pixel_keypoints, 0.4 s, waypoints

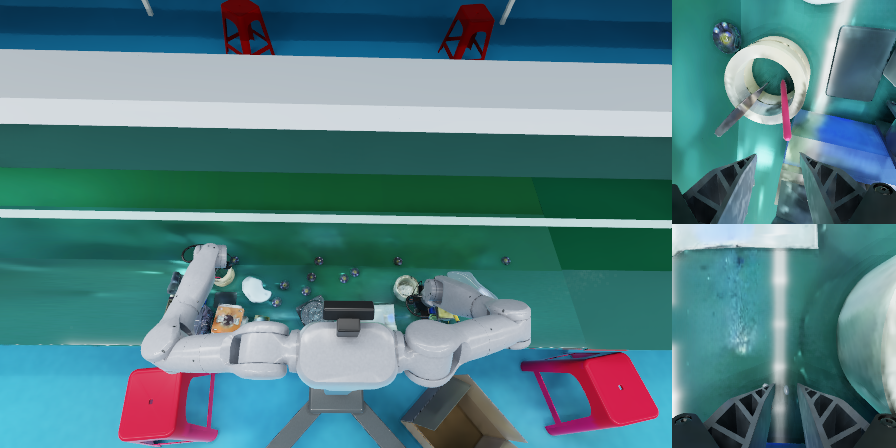R 336 358 1434, -15 47 87, 1 -88 47, 14. L -502 185 1332, -35 30 89, 9 95 -28, 30. Camera 1436, 2 -48 -88

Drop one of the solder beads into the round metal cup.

R590614499579630501579622497 L374561500373581499373559501
